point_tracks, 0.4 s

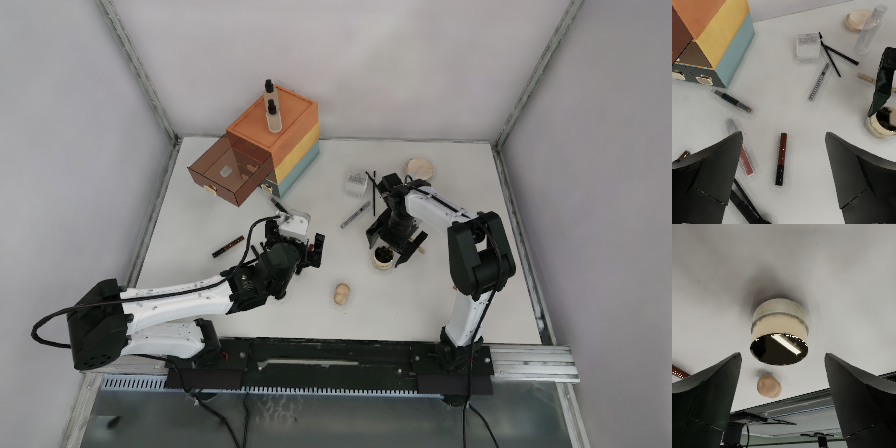R 140 81 1040, -2 51 86, 76 56 -32, 83. L -82 27 919, 28 -67 69, 95 28 -12, 85. Camera 989, 1 -52 -86
0: (392.5, 231.8, 0.937)
1: (371.5, 242.4, 1.057)
2: (401.1, 263.8, 1.024)
10: (284.4, 271.6, 0.837)
11: (322.9, 241.1, 0.913)
12: (283.1, 228.9, 0.925)

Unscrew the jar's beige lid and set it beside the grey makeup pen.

0: (391.8, 234.0, 0.948)
1: (371.3, 244.7, 1.067)
2: (400.8, 265.7, 1.034)
10: (307.5, 291.8, 0.843)
11: (342.3, 255.8, 0.913)
12: (301.3, 245.7, 0.925)
